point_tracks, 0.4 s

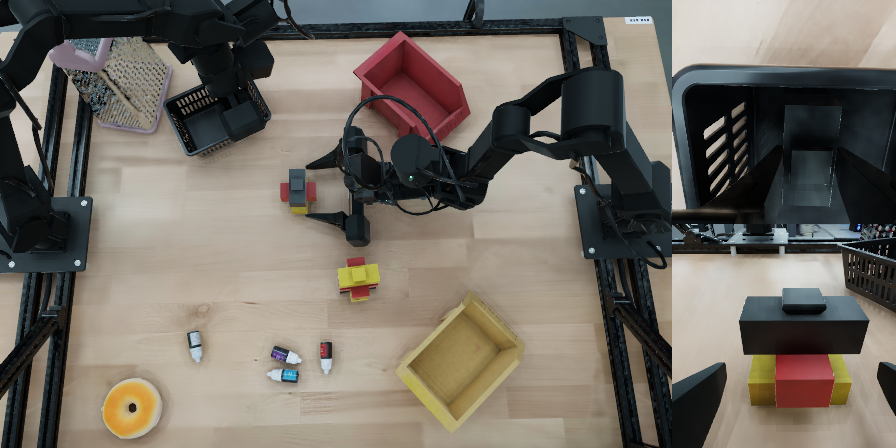R -38 -54 812, -96 8 25, -1 -97 25, 79. L -178 -202 853, 1 25 97, 46 86 -23, 26. Camera 802, -1 -25 -97
0: (385.7, 183.9, 0.781)
1: (313.1, 220.6, 0.799)
2: (312.9, 162.8, 0.824)
10: (215.5, 67.3, 0.737)
11: (237.9, 116.9, 0.848)
12: (226.9, 95.6, 0.859)

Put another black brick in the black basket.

0: (385.7, 183.8, 0.781)
1: (313.1, 220.7, 0.799)
2: (313.0, 162.6, 0.824)
10: (212.9, 59.8, 0.721)
11: (234.7, 109.2, 0.833)
12: (226.3, 93.0, 0.841)
